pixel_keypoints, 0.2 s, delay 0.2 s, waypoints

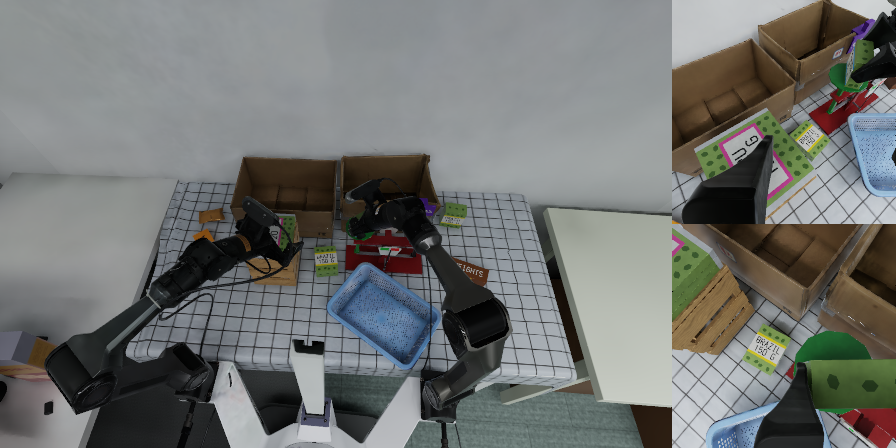R 72 -8 963, -33 9 94, 82 -47 33, 66. L -125 23 851, 49 -18 85, 78 54 -33, 96. Camera 1026, 2 -54 -84

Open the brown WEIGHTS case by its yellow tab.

R546487495509509490542479499 L411533500466538499428494502
